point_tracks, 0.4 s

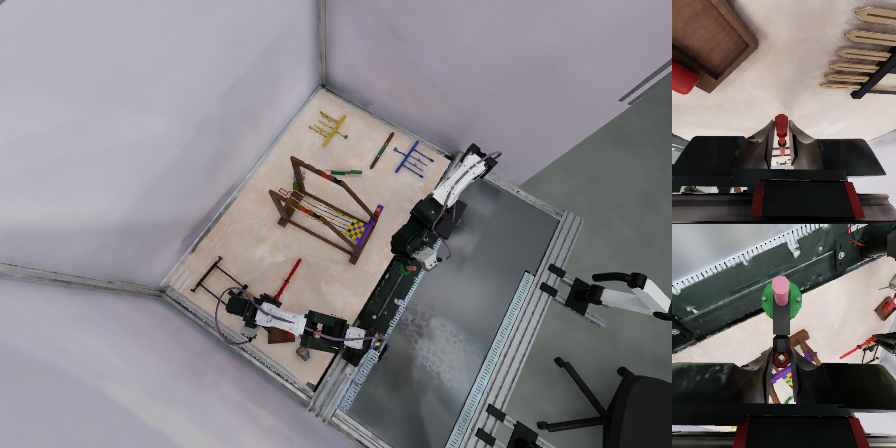R 221 93 1141, -4 65 76, -77 46 -44, 25. L -234 293 1207, -3 22 97, -86 -51 9, 20. Camera 1298, 1 -28 -96
0: (405.0, 228.5, 1.050)
1: (402.4, 247.0, 1.151)
2: (393.7, 253.2, 1.132)
10: (268.5, 302.4, 1.090)
11: (269.6, 299.0, 1.208)
12: (278.4, 304.6, 1.205)

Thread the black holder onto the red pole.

0: (413.9, 231.9, 1.025)
1: (400.6, 247.9, 1.128)
2: (397.9, 251.5, 1.117)
10: (284.0, 301.9, 1.058)
11: (282.9, 290.2, 1.175)
12: (287.1, 293.7, 1.178)
